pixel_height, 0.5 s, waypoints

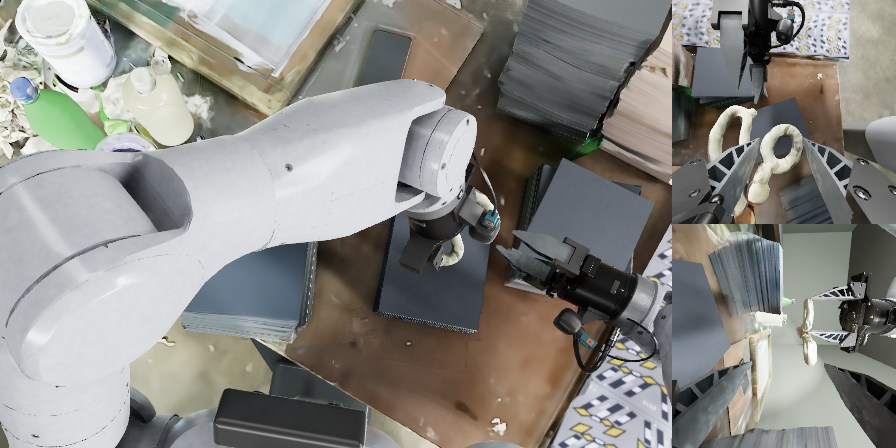R 235 791 168, -87 1 49, 0 -100 1, 82. L 138 752 161, 30 94 -16, -49 0 -87, 51. Camera 1010, 0 97 24, 100 0 0

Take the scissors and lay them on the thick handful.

R487225251501505501485 L444242258500500500459
